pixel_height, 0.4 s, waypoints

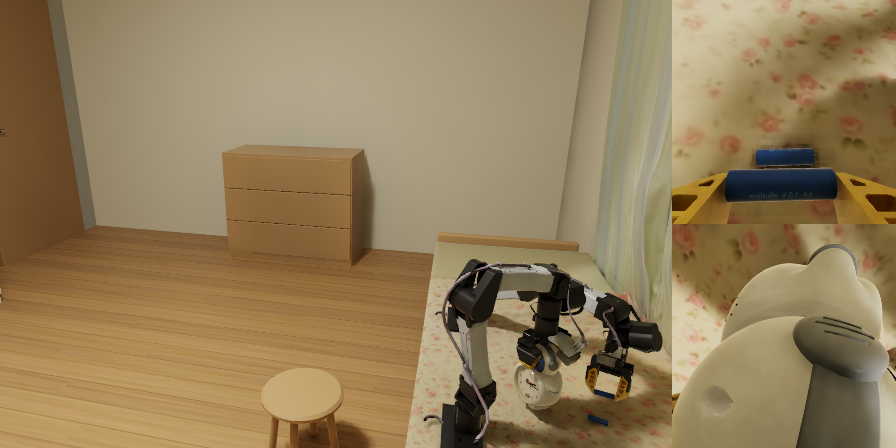R 555 737 1133, 3 100 3, -86 4 -51, 88. L 721 818 1102, -46 65 -61, -79 2 61, 49. Camera 900, 0 30 95, 100 0 0

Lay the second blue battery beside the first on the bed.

R542360162500500500489 L603404045506498503495
